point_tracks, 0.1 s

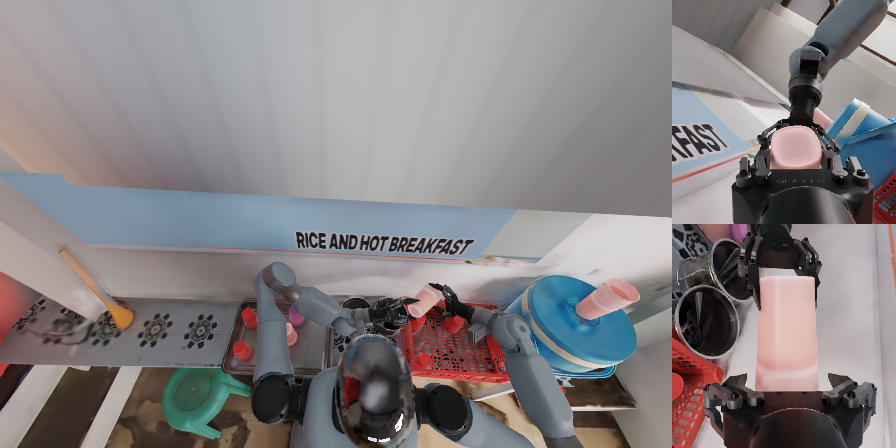R 376 284 1021, -55 -18 81, -19 -92 -34, 101. L 316 319 962, 94 -26 -20, 29 94 18, 59. Camera 1312, 3 -65 -76
0: (457.3, 308.0, 0.923)
1: (430.2, 306.6, 1.041)
2: (428.3, 281.8, 1.000)
10: (388.1, 313.7, 0.987)
11: (421.7, 316.9, 0.969)
12: (416.8, 298.6, 0.955)

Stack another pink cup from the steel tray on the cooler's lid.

0: (455.5, 307.8, 0.927)
1: (428.3, 302.5, 1.038)
2: (427.0, 286.2, 1.011)
10: (388.1, 313.6, 0.986)
11: (420.4, 312.1, 0.965)
12: (418.1, 303.4, 0.958)
